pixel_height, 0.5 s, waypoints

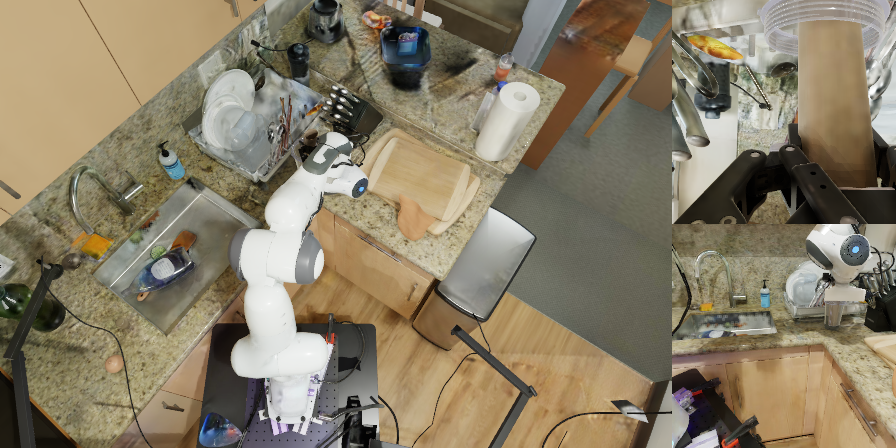R -105 1222 943, -51 35 79, -84 2 -55, 48. Camera 1617, 0 89 45, 100 0 0

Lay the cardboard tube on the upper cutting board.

R308111572500499500499
